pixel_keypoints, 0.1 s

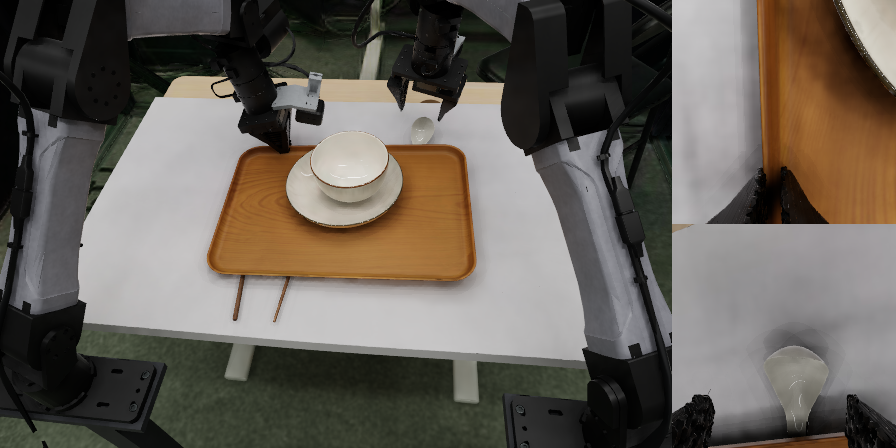R 142 -192 781, 1 50 86, 92 33 -21, 64. L -91 -134 810, 29 63 72, -10 77 -63, 9. Camera 560, -6 -63 -78

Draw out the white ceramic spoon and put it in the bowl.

R598249524563328518609347520 L420290483446382496448370488
